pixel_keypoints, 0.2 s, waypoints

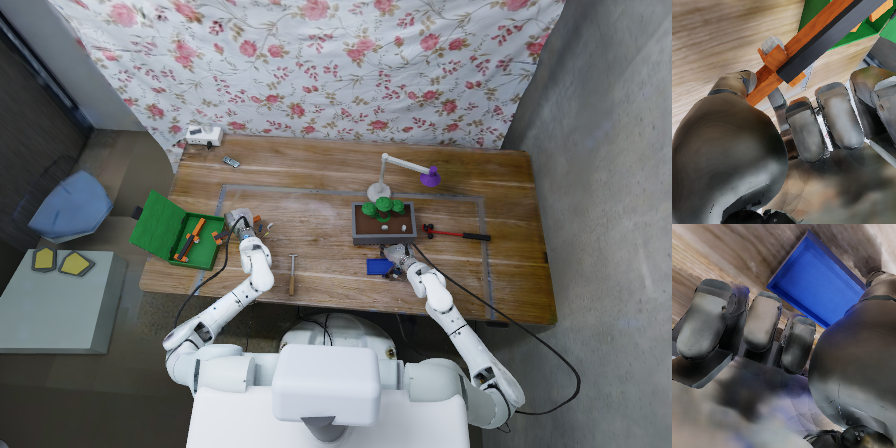R 181 155 1467, -36 43 83, 1 89 -46, 71, tips 22 -119 250, 22 -204 249, 29 -143 144, 51 -139 138, 63 -148 117. L -329 -1 1485, -21 24 95, -59 -80 7, 14, tips -40 157 226, -39 181 226, -14 157 133, 6 159 130, 24 168 117. Camera 1392, -1 -46 -89

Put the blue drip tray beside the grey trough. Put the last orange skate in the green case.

R566545500548544502550583498t500500500i500500500l500500500 L404484499404494498407500499i500500500
